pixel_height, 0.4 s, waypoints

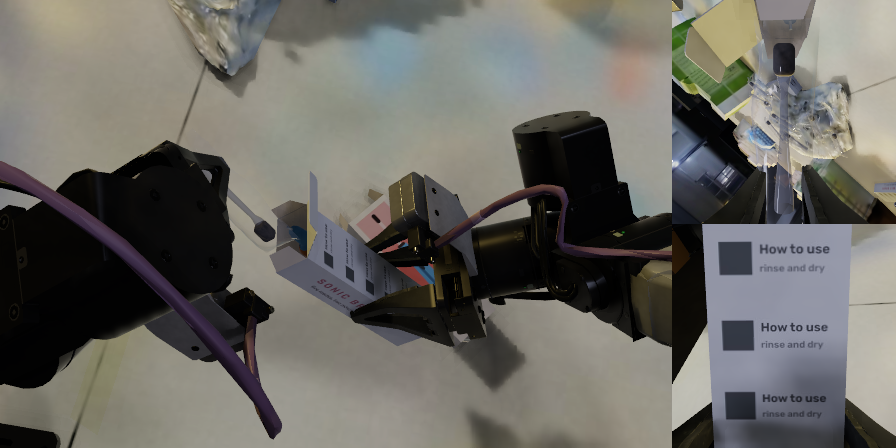R 65 591 168, -92 37 -10, 0 26 96, 49. L -58 456 201, 35 64 69, -76 62 -19, 17. Camera 724, 6 93 35, 100 -7 0

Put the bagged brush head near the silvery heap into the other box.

R367286132500500500498 L213192260502497501485
